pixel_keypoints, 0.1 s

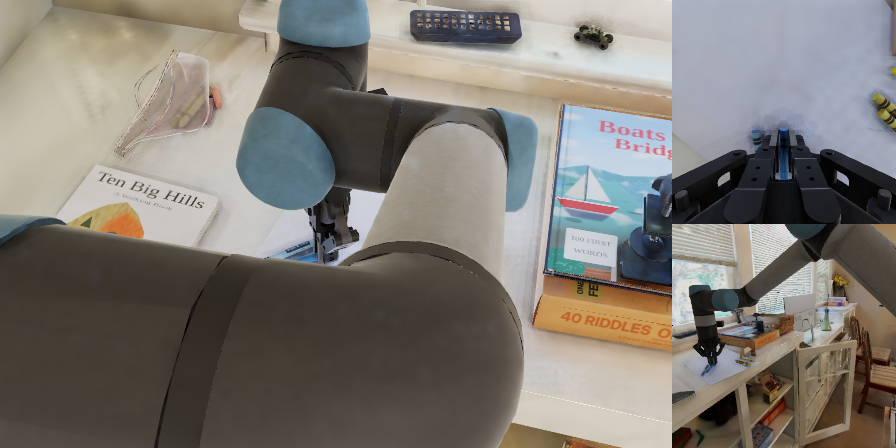R -11 21 952, 0 67 74, 35 69 -63, 7. Camera 750, 0 -67 -74

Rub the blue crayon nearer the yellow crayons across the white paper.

R513377494508494492518511498
